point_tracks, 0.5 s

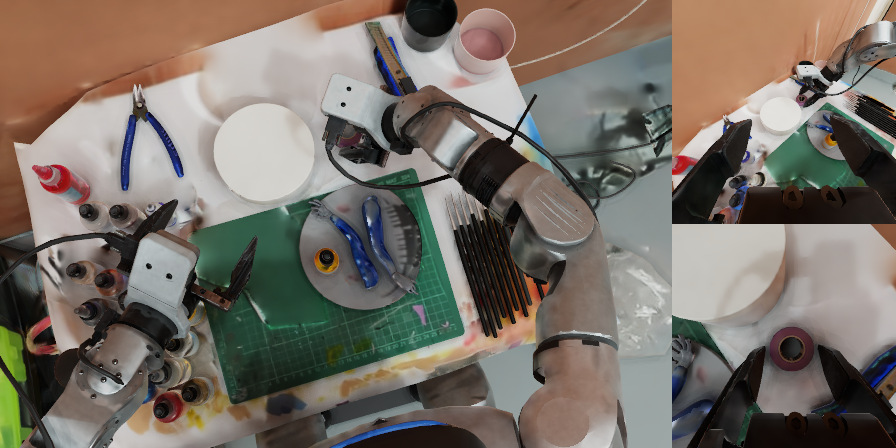R 18 -119 883, -51 -4 86, 33 -93 16, 56. L -124 4 684, 39 -75 54, 90 43 -5, 82. Camera 866, 0 -16 -99
0: (406.2, 123.0, 0.779)
1: (340.6, 158.5, 0.877)
2: (360.1, 104.4, 0.889)
10: (145.8, 328.2, 0.619)
11: (257.0, 250.2, 0.681)
12: (165.2, 205.7, 0.686)

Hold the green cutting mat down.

0: (406.4, 122.8, 0.779)
1: (340.7, 158.3, 0.877)
2: (360.1, 104.4, 0.888)
10: (139.1, 334.8, 0.625)
11: (251.0, 263.3, 0.693)
12: (162.2, 217.0, 0.699)
